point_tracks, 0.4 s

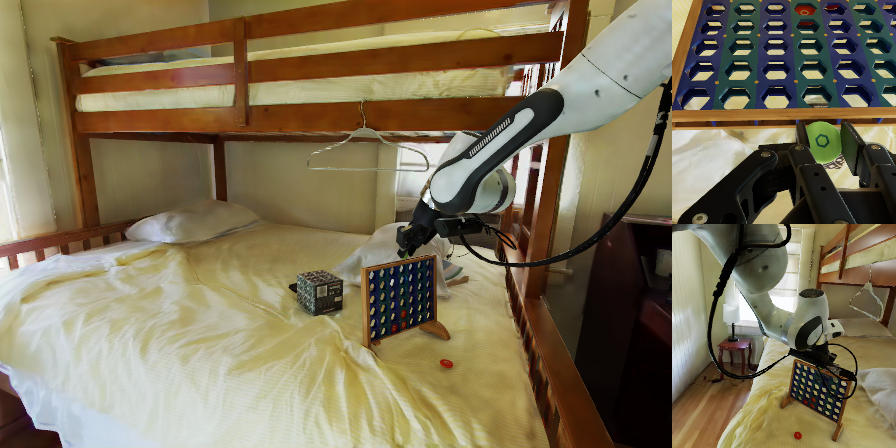R 189 76 881, -31 76 57, -84 7 -54, 30. Camera 522, 2 -98 -21
0: (426.9, 217.8, 0.813)
1: (412.9, 251.2, 0.895)
2: (399.4, 253.3, 0.868)

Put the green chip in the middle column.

0: (424.1, 217.3, 0.818)
1: (406.3, 250.8, 0.893)
2: (401.0, 251.7, 0.882)
